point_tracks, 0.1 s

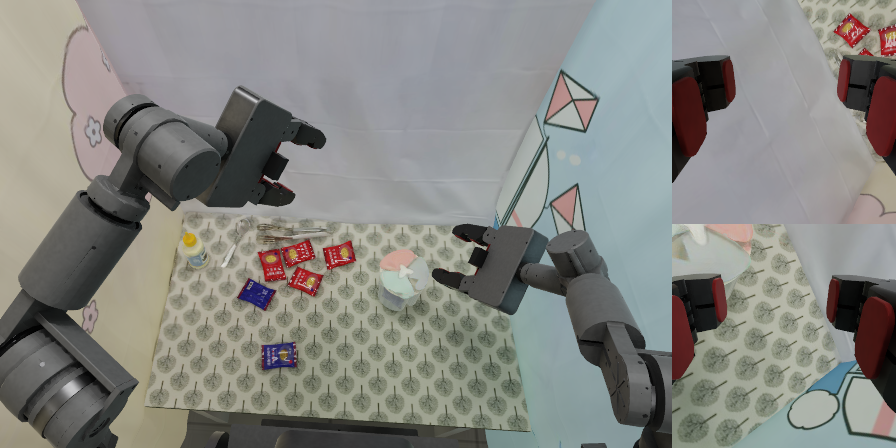R 301 79 1158, -26 -7 96, 46 -89 6, 106. L -74 -117 898, 31 -2 95, -54 82 19, 106. Camera 1261, 0 -49 -87
0: (477.3, 261.1, 1.042)
1: (440.5, 276.0, 1.154)
2: (461.8, 232.9, 1.162)
10: (273.1, 159.2, 0.784)
11: (283.6, 192.2, 0.910)
12: (316.2, 139.6, 0.886)

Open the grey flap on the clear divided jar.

0: (476.2, 260.8, 1.043)
1: (440.3, 276.6, 1.155)
2: (461.3, 233.6, 1.164)
10: (274.9, 159.6, 0.782)
11: (285.4, 192.7, 0.908)
12: (318.1, 140.0, 0.884)
